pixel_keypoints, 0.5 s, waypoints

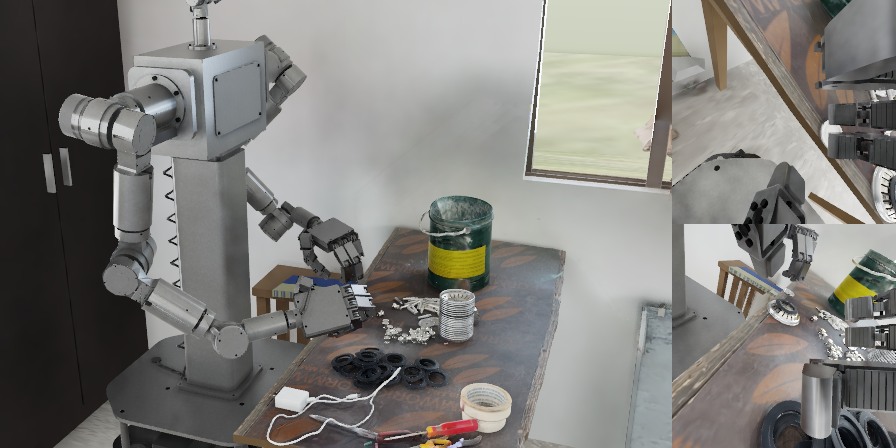R -3 198 1859, 1 21 98, -97 -22 6, 78, tips -59 -49 146, -82 -138 145, -58 -158 143, -5 -90 64. L 5 145 2186, 1 96 27, 86 14 -50, 38, tips -57 85 126, -61 128 121, -39 153 127, -11 105 33. Camera 926, 0 -94 -34

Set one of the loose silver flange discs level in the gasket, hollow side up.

R499618499521635499477620499t500499500i500501500m500501500r500500499 L485540490520584489503590498t500500500i500500500m500500500r500500499
